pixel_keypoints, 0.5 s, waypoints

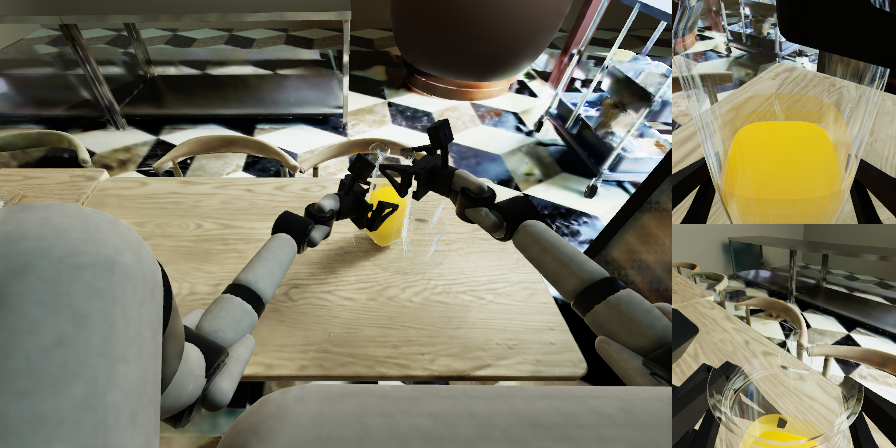R 121 -130 685, -74 -42 53, 67 -53 51, 73. L 104 -59 743, 82 -20 54, 53 61 -59, 79. Base. Camera 638, 0 -70 -72

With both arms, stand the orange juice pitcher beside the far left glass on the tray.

R612439505543426499574392512 L503477502562485497532445506 B500500500
